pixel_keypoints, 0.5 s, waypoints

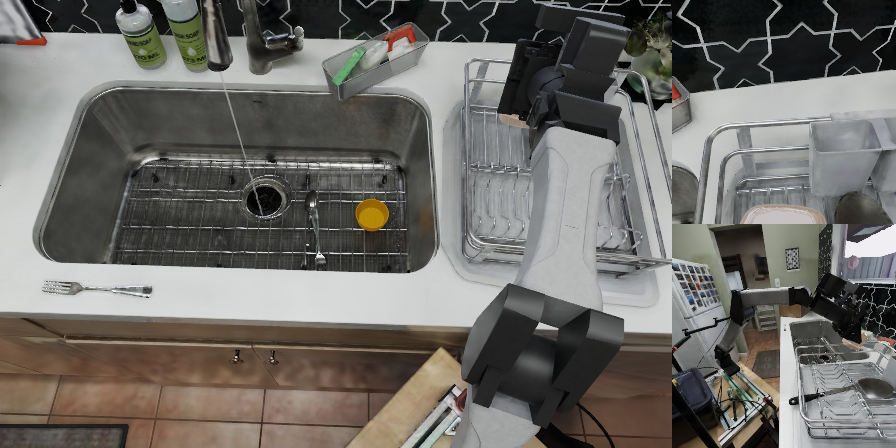R 290 -189 722, 14 -52 84, 98 17 -6, 53. Camera 1001, 0 -45 -89

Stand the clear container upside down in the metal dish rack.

R711362516672316512715325512
